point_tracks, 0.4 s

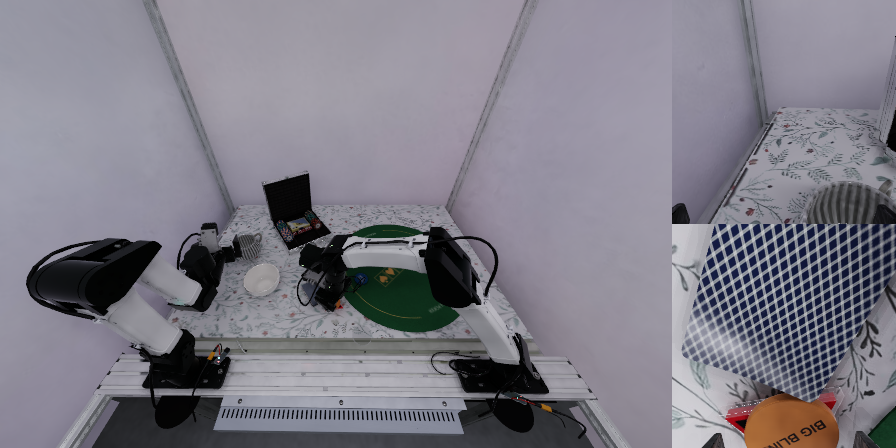R -10 249 676, -5 74 67, 53 -55 65, 67. L -406 54 738, -23 -60 77, 97 -8 22, 95. Camera 651, -1 -77 -64
0: (334.6, 279.9, 0.596)
1: (325.5, 311.6, 0.648)
2: (339.9, 290.3, 0.704)
10: (214.0, 264.5, 0.646)
11: (238.9, 237.6, 0.751)
12: (203.6, 240.8, 0.725)

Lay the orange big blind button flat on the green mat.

0: (334.7, 280.6, 0.598)
1: (325.5, 312.3, 0.650)
2: (339.8, 290.9, 0.707)
10: (214.0, 264.4, 0.646)
11: (238.9, 237.6, 0.751)
12: (203.5, 240.8, 0.725)
